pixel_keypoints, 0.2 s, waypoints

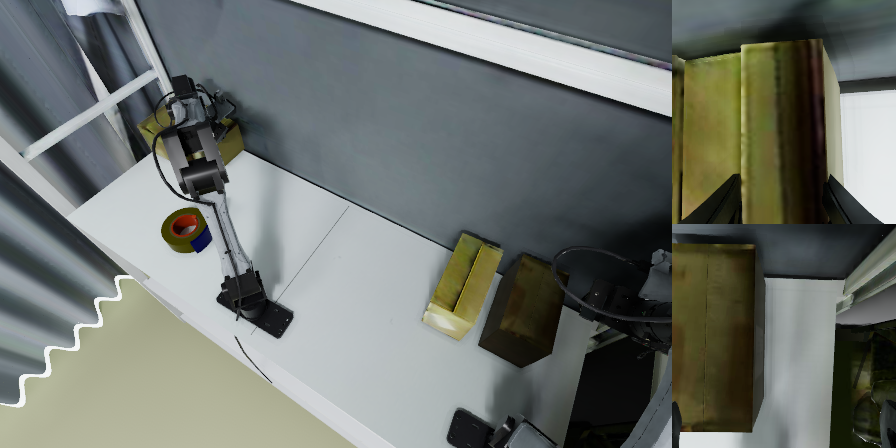R 483 158 597, 22 17 96, 87 41 -27, 98. L -372 -284 1085, 3 -2 100, 79 61 -1, 38. Camera 851, 0 -56 -83

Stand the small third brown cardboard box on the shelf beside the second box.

R825647500740611501818662499 L370337450391362456377349455
